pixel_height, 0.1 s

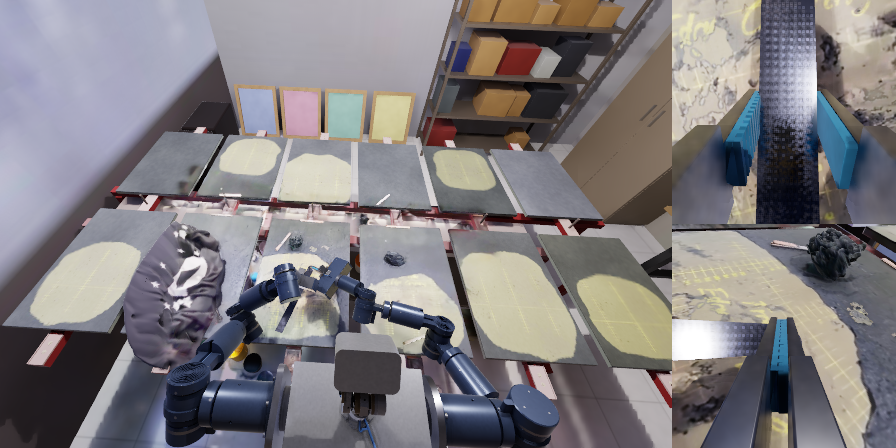R -71 1011 579, -67 46 59, 57 -19 80, 0. L -118 1020 506, 10 95 30, 96 0 -30, 28. Camera 1063, 2 77 64, 100 -2 0

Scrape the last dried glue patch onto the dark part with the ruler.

R313271050498498499500 L302287043501498500472
